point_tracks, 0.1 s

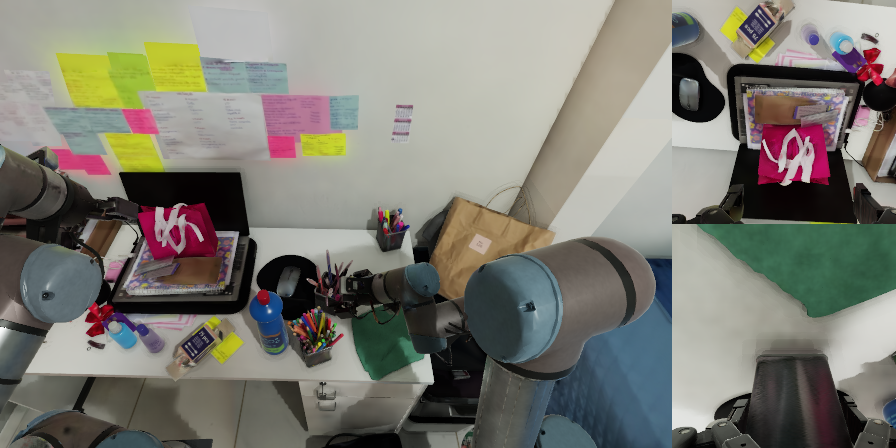R 4 207 1002, -64 27 72, -40 68 -61, 77. L -436 -9 681, -5 20 98, -100 5 -6, 88. Camera 947, 2 -66 -75
0: (367.2, 291.0, 0.916)
1: (344.2, 283.4, 1.032)
2: (330.6, 310.9, 0.973)
10: (66.6, 203.7, 0.564)
11: (81.1, 220.9, 0.678)
12: (138.7, 218.2, 0.685)

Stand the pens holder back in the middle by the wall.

0: (367.5, 289.0, 0.909)
1: (341.6, 286.9, 1.013)
2: (333.5, 303.1, 0.978)
10: (66.5, 203.7, 0.564)
11: (81.1, 220.9, 0.678)
12: (138.7, 218.2, 0.685)
